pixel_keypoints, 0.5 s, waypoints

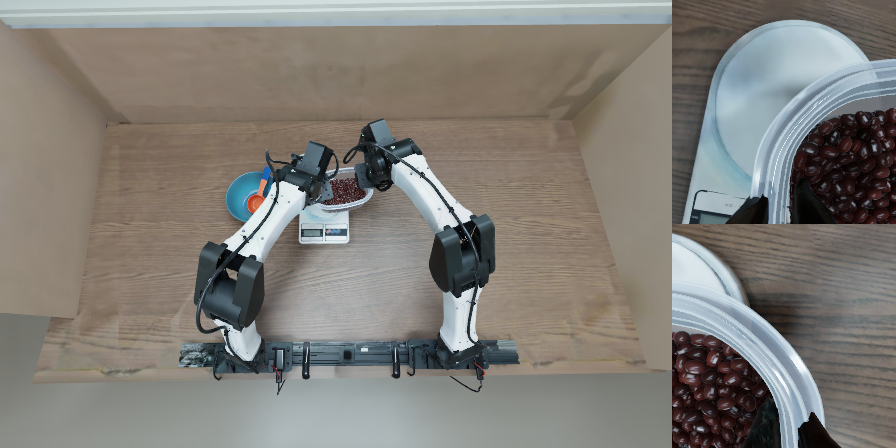R 86 -122 878, -21 8 97, 96 -18 22, 7. L -59 -86 863, 5 -3 100, 96 -27 -6, 7. Camera 912, -1 -35 -94

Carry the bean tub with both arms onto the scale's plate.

R524420539509434535514432532 L455447535466446530459448530
